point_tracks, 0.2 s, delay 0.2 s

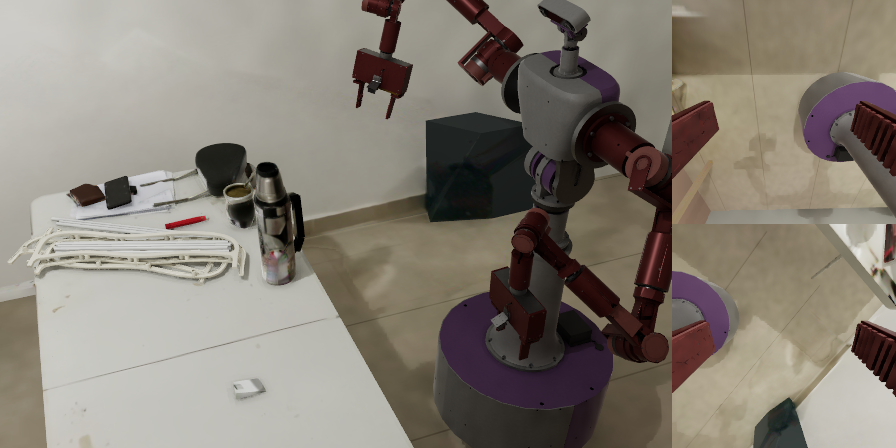R 112 -342 2200, -18 86 48, -86 -38 35, 92. L 414 272 1743, 6 80 60, -35 -55 76, 92. Base. Head 0 38. Camera 1279, 0 -83 -56
0: (382.4, 70.0, 2.141)
1: (390.3, 114.9, 2.180)
2: (357.3, 102.6, 2.219)
10: (516.7, 302.6, 1.671)
11: (499.8, 324.3, 1.786)
12: (524.9, 356.3, 1.701)
base: (0.000, 0.000, 0.000)
head: (0.000, 0.656)

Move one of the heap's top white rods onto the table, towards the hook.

0: (380.7, 67.1, 2.150)
1: (388.7, 112.0, 2.188)
2: (355.8, 99.8, 2.227)
10: (517.4, 297.7, 1.666)
11: (503.5, 323.1, 1.771)
12: (523.0, 347.8, 1.706)
base: (0.000, 0.000, 0.001)
